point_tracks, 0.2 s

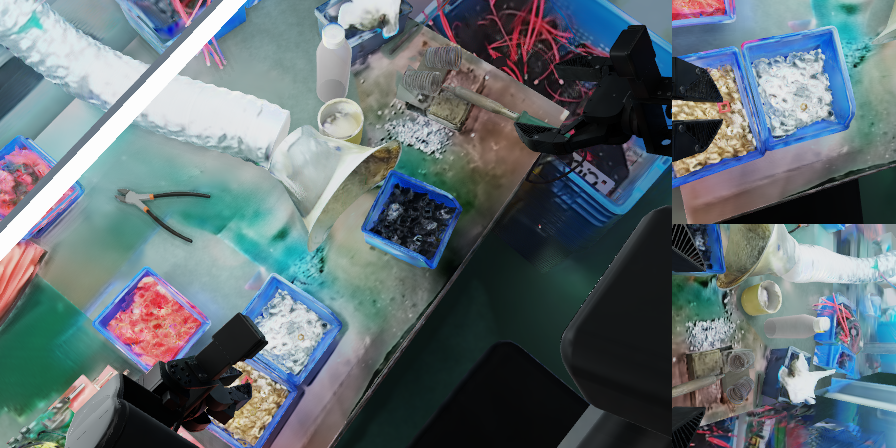R 269 -180 1006, -67 -23 71, 57 -77 29, 108. L -138 224 1003, 26 13 96, 64 71 -27, 18. Camera 1117, 0 -35 -94
0: (608.6, 104.8, 0.921)
1: (505.3, 128.5, 0.987)
2: (550.5, 63.0, 1.024)
10: (198.8, 392.6, 0.888)
11: (245.1, 395.0, 0.998)
12: (228.8, 374.1, 1.008)

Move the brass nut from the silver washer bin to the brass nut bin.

0: (608.5, 104.9, 0.921)
1: (505.2, 128.6, 0.987)
2: (550.3, 63.0, 1.024)
10: (230.7, 354.9, 0.905)
11: (274.1, 364.8, 1.012)
12: (259.7, 341.9, 1.024)
